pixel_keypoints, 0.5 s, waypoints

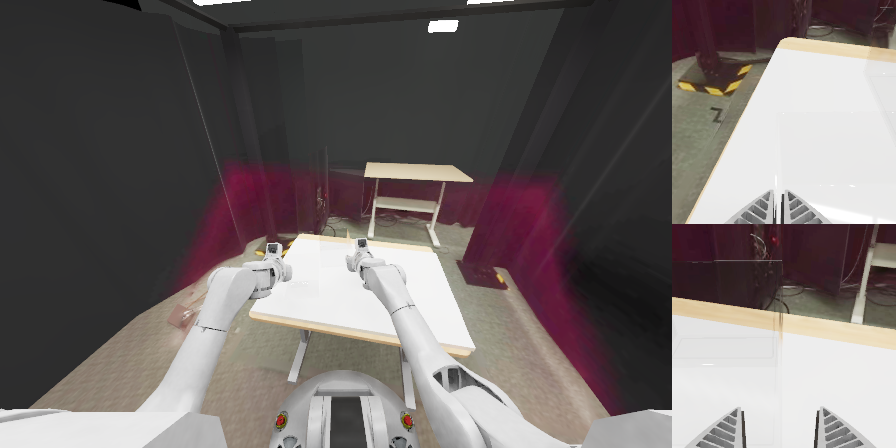R 82 152 892, -8 4 100, 100 -5 9, 45. L -211 186 805, -5 16 99, 100 -3 6, 3. Base. Camera 664, 0 -87 -50

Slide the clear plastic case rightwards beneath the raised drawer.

R523555500512550501523549499 L443568499451564499449565500
